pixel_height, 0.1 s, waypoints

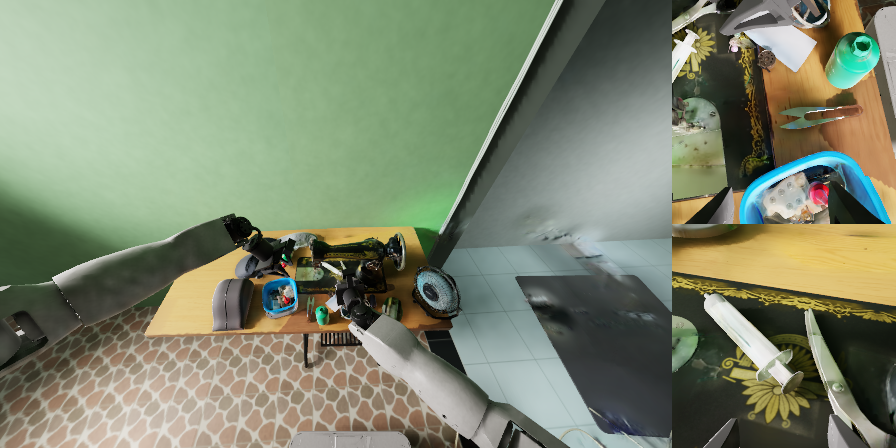R 33 748 440, -23 43 88, 97 0 25, 40. L -158 608 400, 56 82 -8, -14 0 -99, 44. Base. Camera 788, 0 70 71, 100 0 0

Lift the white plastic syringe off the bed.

R343280035500500500499 L288269181499500500501
